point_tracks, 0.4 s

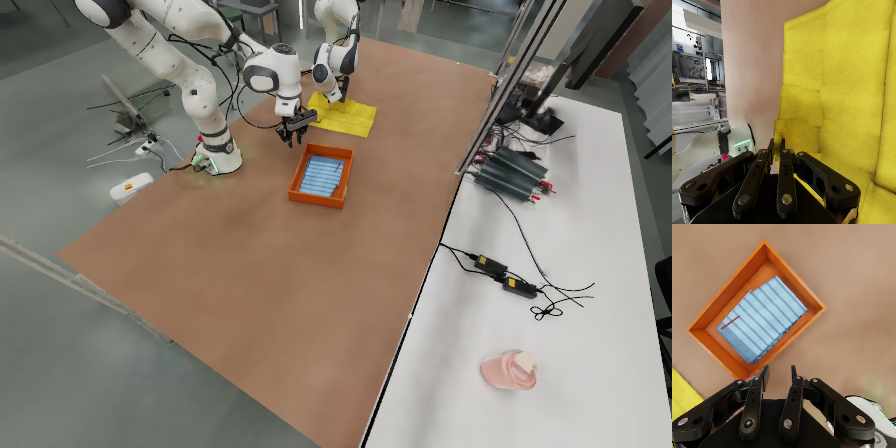R -170 -331 1093, -4 58 82, -79 49 -38, 39. L -1 -713 1463, 19 -20 96, -23 94 24, 12. Camera 877, 5 -58 -81
0: (291.8, 116.7, 0.995)
1: (300.7, 140.5, 1.105)
2: (288.4, 145.9, 1.082)
10: (331.3, 87.6, 1.347)
11: (335.1, 97.0, 1.467)
12: (336.4, 90.8, 1.459)

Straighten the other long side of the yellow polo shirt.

0: (291.8, 116.7, 0.995)
1: (300.8, 140.5, 1.105)
2: (288.4, 145.9, 1.082)
10: (331.0, 88.0, 1.346)
11: (335.0, 96.4, 1.464)
12: (335.9, 92.5, 1.459)
